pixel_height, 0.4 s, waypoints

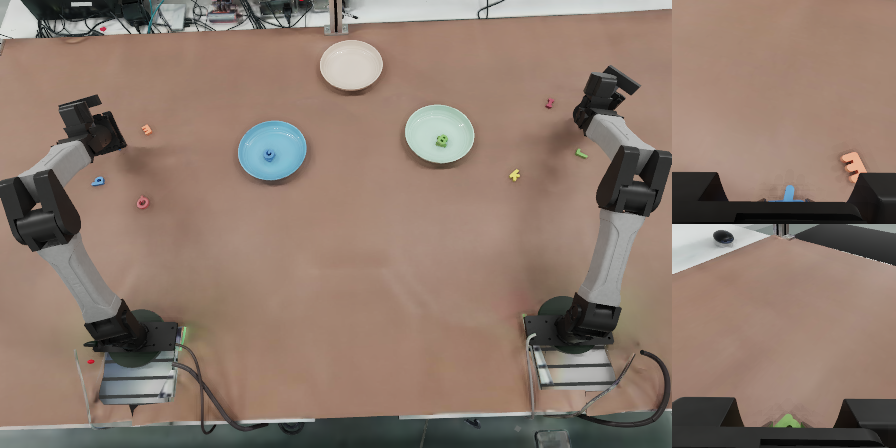R 725 998 729, 67 48 57, 65 -1 -76, 25. L -666 986 643, -24 68 69, 94 0 33, 35. Camera 1023, -3 93 36, 100 3 0

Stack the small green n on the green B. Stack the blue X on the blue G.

R574085133515467498497 L138116133509524501498
